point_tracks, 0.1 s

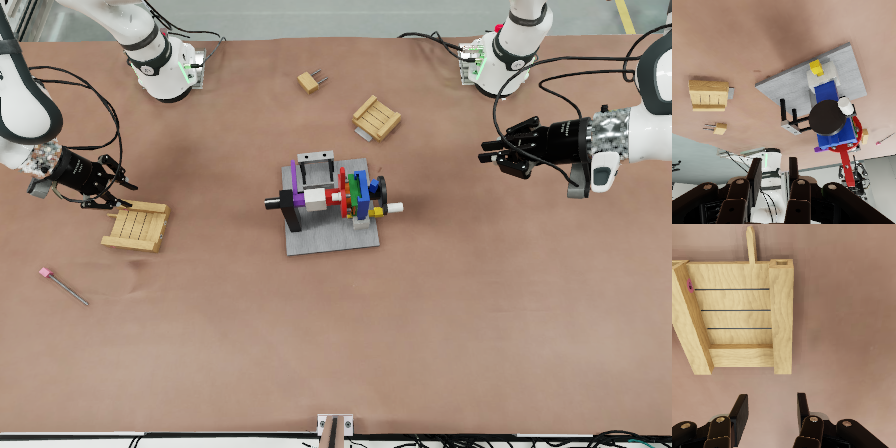R -523 -71 901, 46 35 82, 11 -93 34, 45. L 305 -146 718, -72 -2 69, -39 84 -38, 27. Camera 932, -2 -34 -94
0: (79.8, 173.9, 0.803)
1: (125.5, 207.7, 0.890)
2: (133.3, 184.5, 0.912)
10: (555.3, 144.0, 0.635)
11: (484.4, 160.9, 0.709)
12: (489.7, 143.3, 0.727)

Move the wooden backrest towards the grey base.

0: (73.2, 173.0, 0.823)
1: (119.1, 205.9, 0.909)
2: (126.7, 183.2, 0.931)
10: (554.8, 145.8, 0.635)
11: (483.9, 162.4, 0.709)
12: (489.2, 144.8, 0.727)
